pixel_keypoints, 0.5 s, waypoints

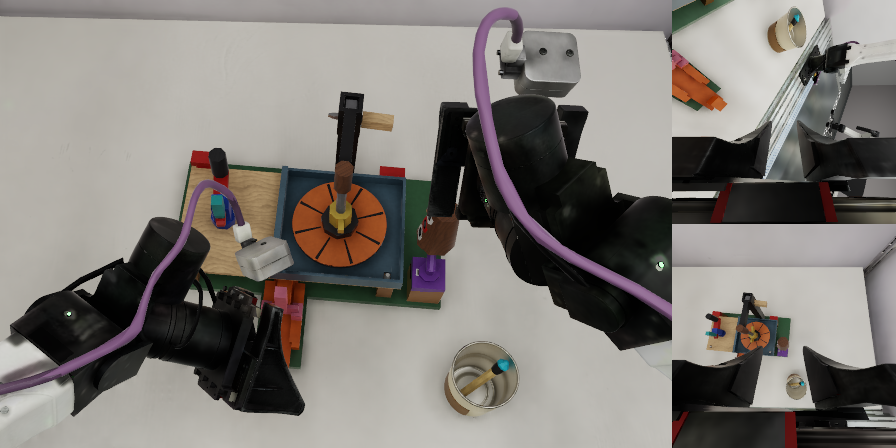R 133 -53 641, -4 -53 85, 100 2 7, 65. L -52 170 703, 80 29 52, 51 12 -85, 41. Camera 863, 4 -44 -90

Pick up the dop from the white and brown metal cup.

R676519500595412499689416500 L422707527516755569489701546
